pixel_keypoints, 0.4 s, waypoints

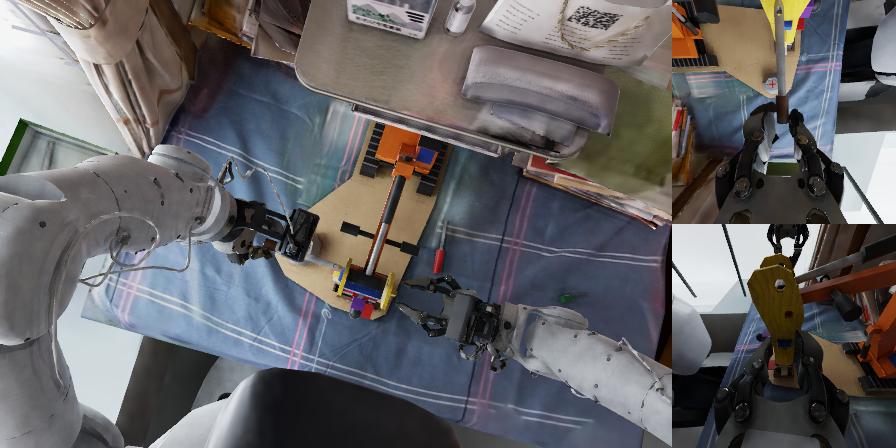R 106 111 983, -95 -29 13, 31 -94 14, 29. L -106 30 960, 38 28 88, -32 93 -15, 16. Camera 1192, 0 -16 -99

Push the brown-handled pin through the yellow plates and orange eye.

R632637502555620503563582503 L399500497437541499442523496
